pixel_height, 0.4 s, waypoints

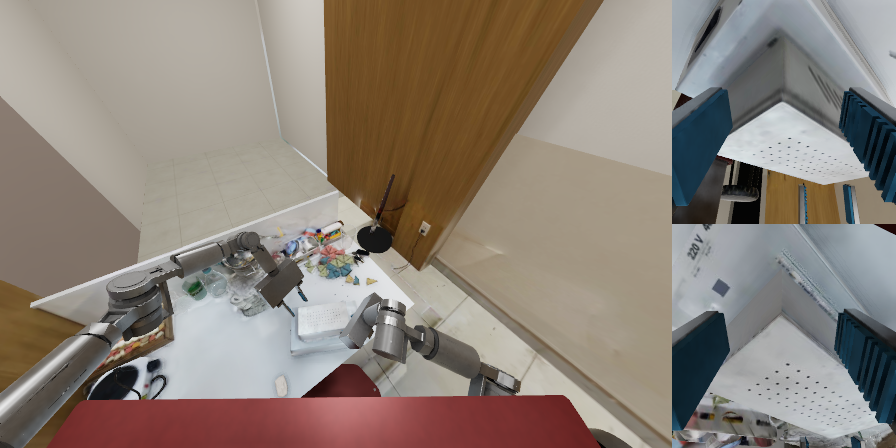R 56 689 216, -24 95 19, -60 0 -80, 56. L -128 691 282, 40 87 -29, 59 0 80, 57. Base. Camera 854, 1 70 72, 100 -1 0

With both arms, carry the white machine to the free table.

R350326159500501500499 L298306159500500500499 B500500500
